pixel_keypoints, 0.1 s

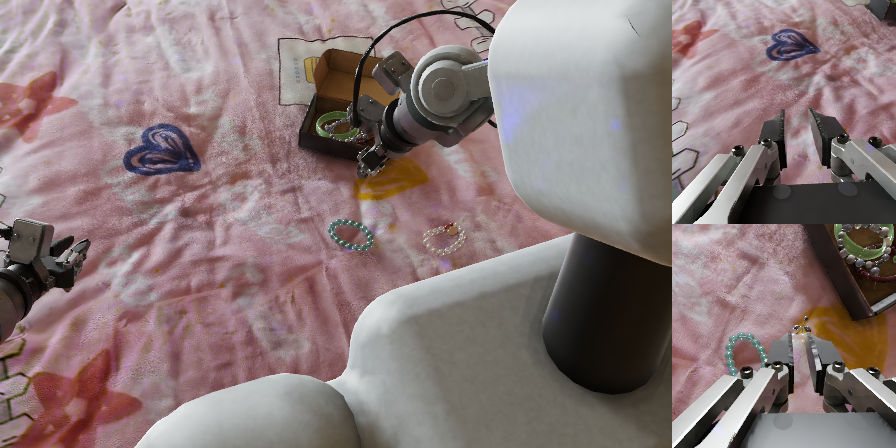R 45 -81 1163, -28 30 91, 68 -61 41, 15. L -359 27 1041, 15 -31 94, 98 16 -11, 19. Camera 1021, -1 -54 -84

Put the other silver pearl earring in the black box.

R548347518518397519527386514 L198578500259533500230525500
